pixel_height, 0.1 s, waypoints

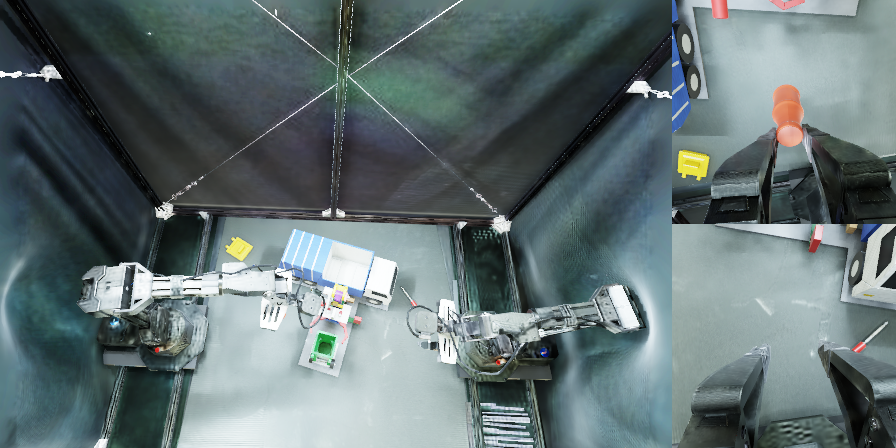R 258 1065 204, -50 86 8, 11 -3 99, 36. L -124 1065 274, 2 100 -1, -19 0 -98, 19. Camera 1257, 3 90 44, 100 -3 0

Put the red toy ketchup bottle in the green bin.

R421335192500501500499 L290315203500497500481
